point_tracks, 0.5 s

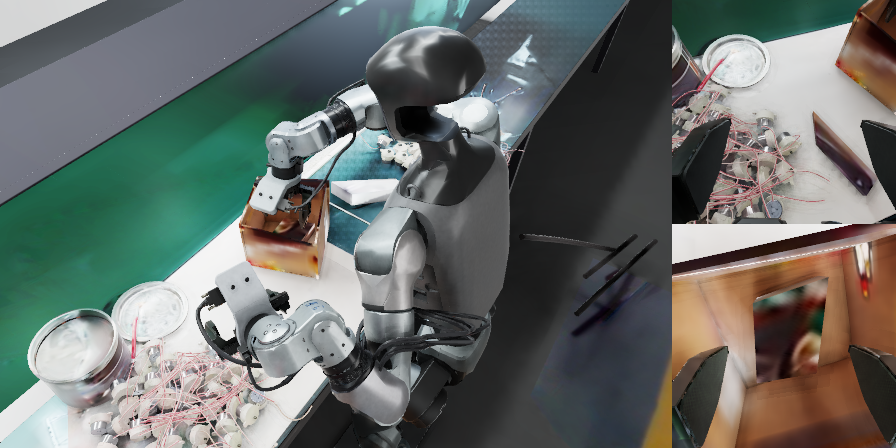R -102 -13 1007, -7 77 63, -91 -32 28, 74. L -143 126 751, -46 -13 88, 83 -42 37, 82. Camera 833, 0 -67 -74
0: (284.9, 165.6, 0.931)
1: (305.6, 224.7, 0.994)
2: (263.5, 209.8, 1.020)
10: (266.1, 336.3, 0.646)
11: (269.0, 293.8, 0.770)
12: (206.5, 327.3, 0.733)

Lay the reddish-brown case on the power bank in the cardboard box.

0: (282.9, 151.4, 0.906)
1: (304.5, 213.4, 0.967)
2: (261.3, 198.6, 0.994)
